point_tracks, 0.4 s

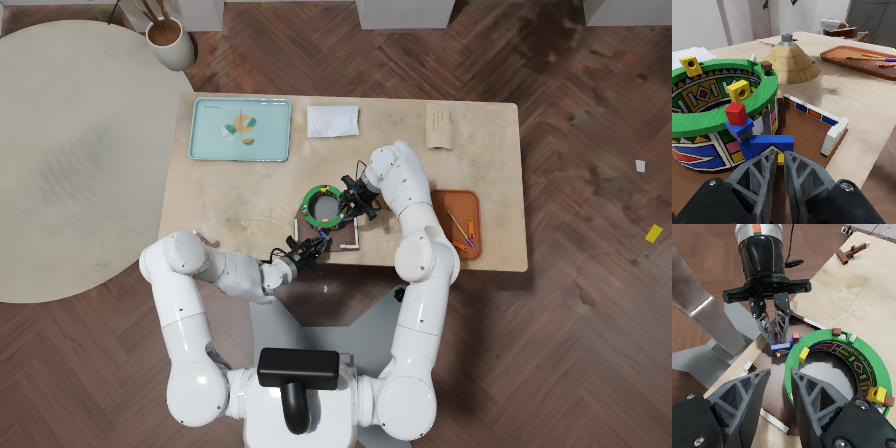R 22 -29 1294, -51 54 66, -55 -80 23, 18. L -42 55 1381, 64 -44 63, 68 71 -19, 5. Camera 1398, -1 -26 -97
0: (366.5, 189.9, 1.214)
1: (347.2, 219.4, 1.289)
2: (340.1, 209.2, 1.298)
10: (296.1, 260.5, 1.305)
11: (325.5, 244.5, 1.378)
12: (320.0, 238.7, 1.383)

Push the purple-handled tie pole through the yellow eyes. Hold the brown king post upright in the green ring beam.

0: (366.5, 189.8, 1.214)
1: (347.2, 219.4, 1.289)
2: (339.9, 209.0, 1.298)
10: (288.0, 254.4, 1.308)
11: (321.0, 244.4, 1.376)
12: (317.9, 238.9, 1.381)
